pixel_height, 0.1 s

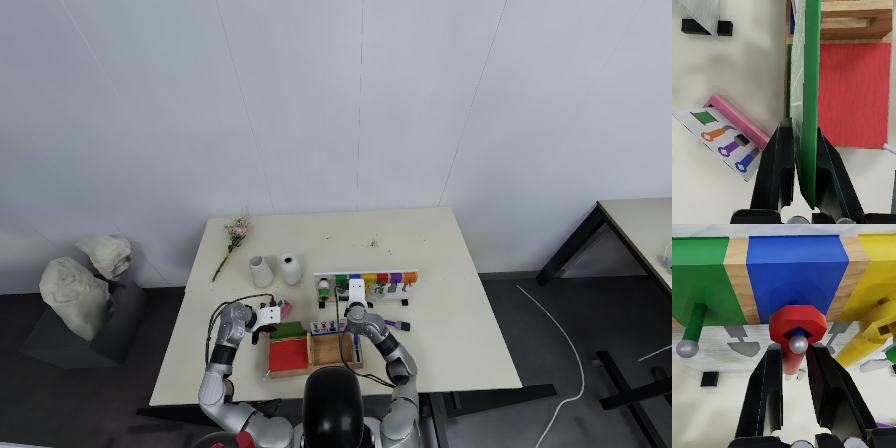R 36 926 492, 2 50 86, 100 0 -2, 14. L -224 928 363, 47 87 12, 10 8 -99, 5. Camera 1076, -2 76 65, 100 3 0

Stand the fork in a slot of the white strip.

R355290150500500500486 L275329145499500500495
